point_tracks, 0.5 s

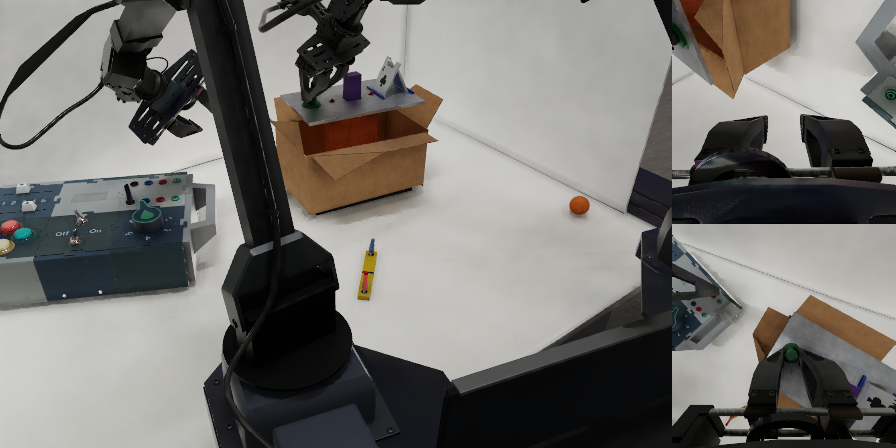R -37 -222 1002, -41 57 71, 56 -46 69, 17. L -215 -171 964, 31 15 94, -67 73 10, 29. Camera 586, 0 -83 -56
0: (343.5, 34.2, 0.917)
1: (307.1, 94.8, 0.989)
2: (320.0, 87.9, 1.015)
10: (158.6, 90.6, 0.851)
11: (192.4, 128.8, 0.966)
12: (212.2, 105.8, 0.961)

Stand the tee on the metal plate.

0: (344.2, 27.9, 0.911)
1: (308.9, 87.1, 0.989)
2: (317.0, 82.9, 1.005)
10: (158.6, 90.7, 0.851)
11: (192.5, 128.7, 0.966)
12: (212.0, 106.0, 0.961)
